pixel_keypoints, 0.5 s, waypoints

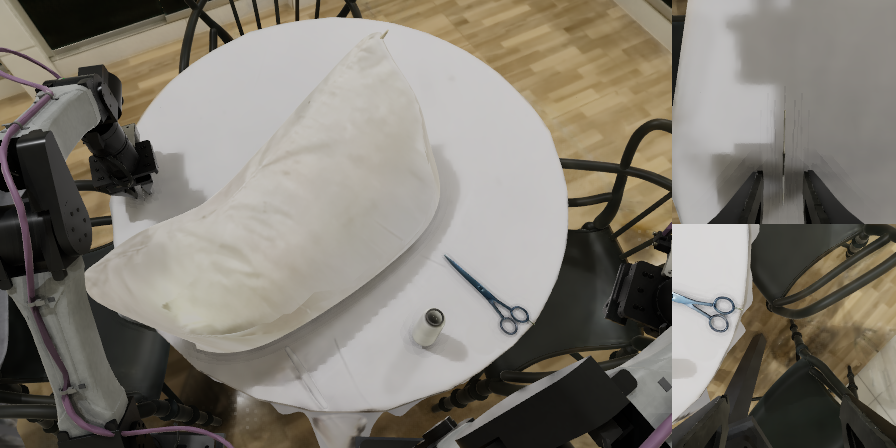R 362 114 583, 7 33 94, 90 38 -20, 57. L -353 -61 877, 0 46 89, 94 -31 16, 20. Camera 771, 0 -45 -89

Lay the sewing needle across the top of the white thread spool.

R857614500764620501834662499 L279391496311446495301451499
